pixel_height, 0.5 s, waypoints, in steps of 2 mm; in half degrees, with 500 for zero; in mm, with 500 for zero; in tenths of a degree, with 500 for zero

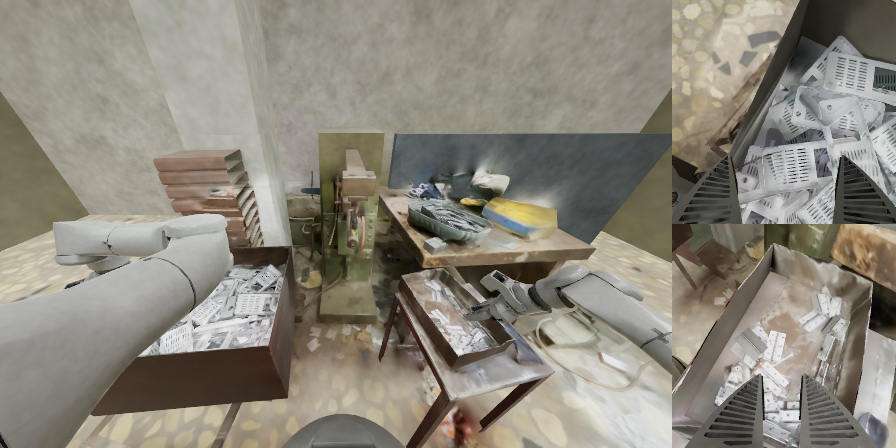R 497 640 447, -16 89 42, 82 -12 56, 44. L -614 572 359, -23 97 -1, -45 -10 89, 119. Base. Camera 1405, 0 50 86, 100 0 0

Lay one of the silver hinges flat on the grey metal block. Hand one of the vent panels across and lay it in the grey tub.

R472313383500500500501 L139325416 B525502500
